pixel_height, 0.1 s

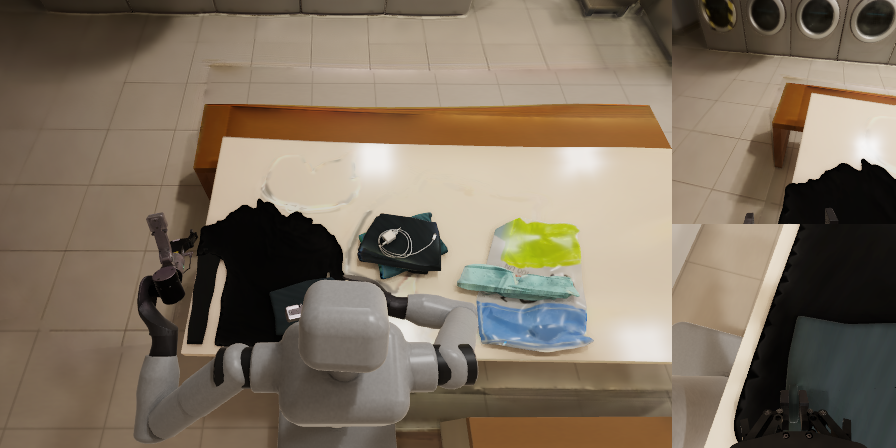R -90 1343 335, -55 82 -16, -27 0 96, 9. L -472 1115 554, -23 52 82, 96 0 27, 71. Camera 1406, 1 88 47, 100 -1 0

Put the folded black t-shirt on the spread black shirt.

R305328057500500501491 L179237291500500500500
